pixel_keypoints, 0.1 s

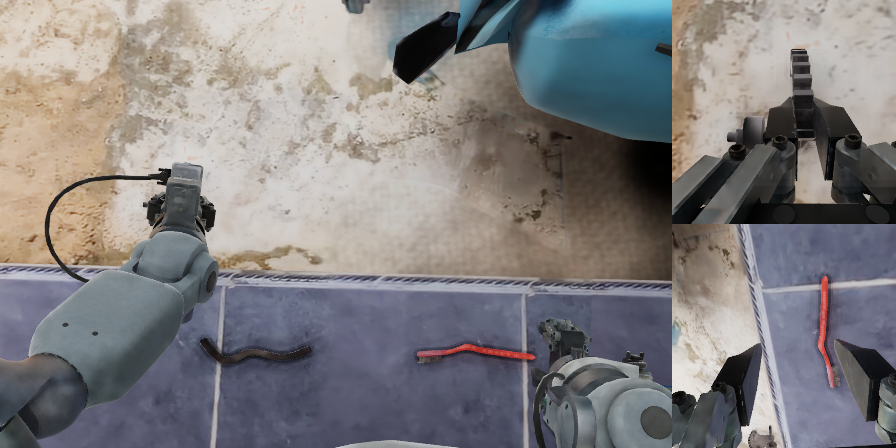R 237 146 1034, -5 -10 99, -11 99 10, 50. L -225 -51 1322, -12 -36 93, 98 11 17, 11. Camera 1338, 0 -25 -97

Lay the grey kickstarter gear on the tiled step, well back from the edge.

R733729500706640500698733500 L346492500356451499343449501
